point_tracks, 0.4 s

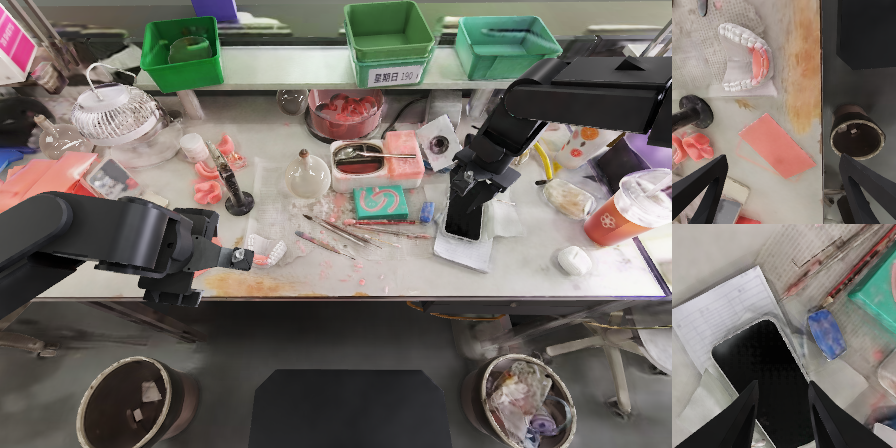R 246 -45 580, -17 65 74, -68 -62 39, 39. L -207 59 469, 2 27 96, -12 96 -27, 85. Base. Camera 538, -2 -51 -86
0: (498.2, 149.5, 0.491)
1: (475.7, 210.1, 0.569)
2: (450.3, 192.1, 0.592)
10: (158.7, 246.3, 0.353)
11: (195.5, 295.8, 0.455)
12: (211.8, 229.6, 0.483)
base: (0.000, 0.000, 0.000)

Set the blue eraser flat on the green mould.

0: (473.4, 151.5, 0.490)
1: (459.2, 211.8, 0.568)
2: (430.4, 197.7, 0.585)
10: (158.7, 246.3, 0.353)
11: (195.5, 296.1, 0.455)
12: (211.9, 229.3, 0.483)
